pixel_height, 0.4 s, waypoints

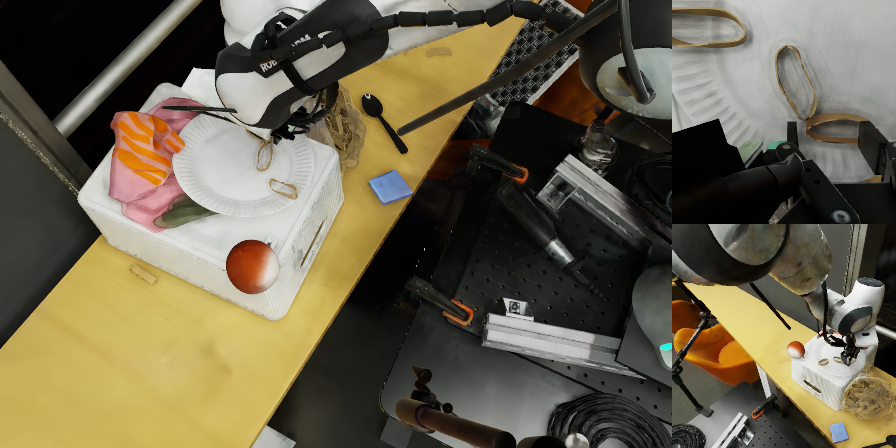R -118 752 508, -9 100 -1, -87 -7 49, 49. Camera 945, 0 91 41, 100 0 0

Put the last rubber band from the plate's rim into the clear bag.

R259130185498499503501
